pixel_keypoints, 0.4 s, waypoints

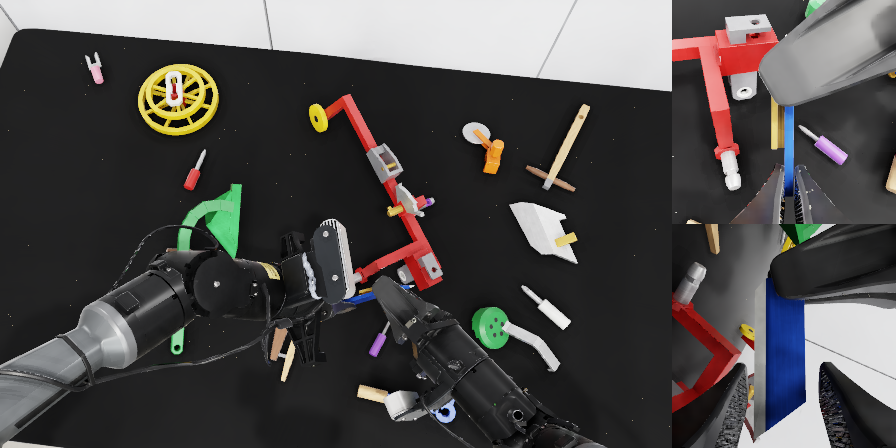R 62 79 710, -61 -63 48, -41 -27 -87, 37. L 9 91 723, 62 18 76, 18 91 -37, 4. Camera 800, 0 -36 -93

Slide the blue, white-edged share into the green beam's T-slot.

R628721502562611502546598502 L436600498511626500507602497
